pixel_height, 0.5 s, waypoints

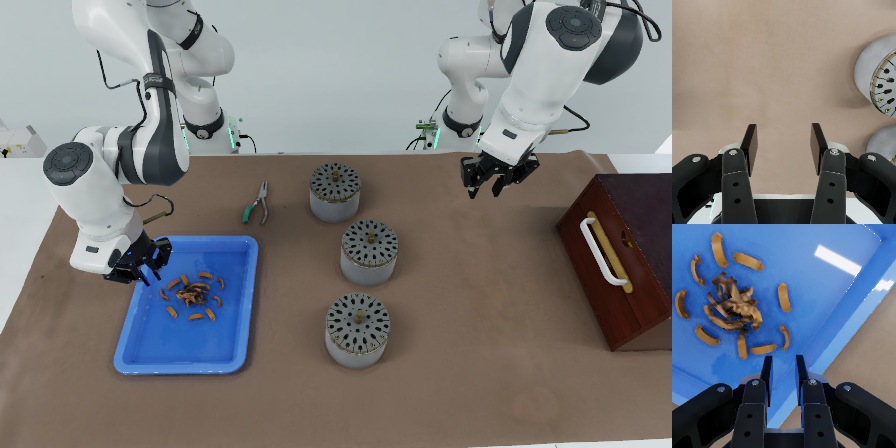R -368 764 420, 1 100 1, -84 1 -55, 21. L 307 594 527, 1 100 8, -100 1 -9, 46. Camera 865, 2 80 60, 100 -3 0

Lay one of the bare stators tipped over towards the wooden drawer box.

R133252197500500501499 L404220195492496500499
